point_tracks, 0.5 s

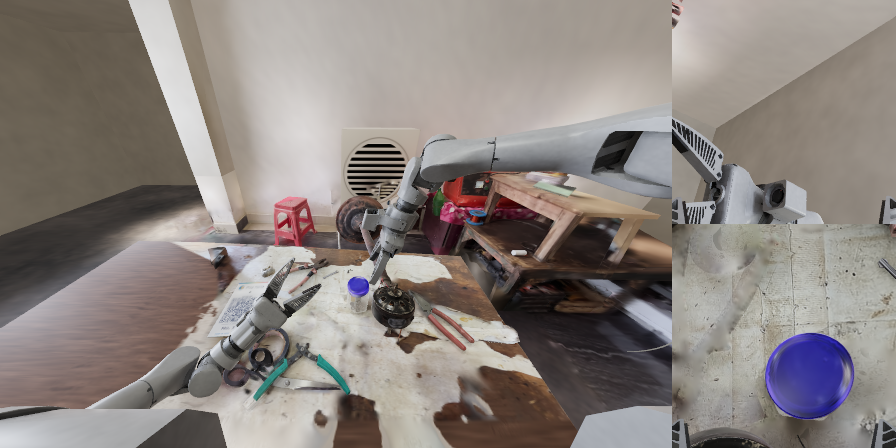R 124 152 635, -26 82 51, 16 -49 86, 103. L -93 151 568, 69 -68 25, -64 -74 -23, 107. Base. Camera 667, 0 -87 -50
0: (387.1, 241.6, 0.573)
1: (373.0, 282.6, 0.582)
2: (372.7, 257.3, 0.687)
10: (274.6, 305.2, 0.538)
11: (290.9, 259.5, 0.553)
12: (319.1, 287.9, 0.582)
base: (0.000, 0.000, 0.000)

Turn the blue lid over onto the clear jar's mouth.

0: (387.1, 240.5, 0.572)
1: (372.8, 281.8, 0.580)
2: (372.6, 256.3, 0.687)
10: (274.6, 305.2, 0.538)
11: (290.7, 259.3, 0.553)
12: (319.4, 288.1, 0.582)
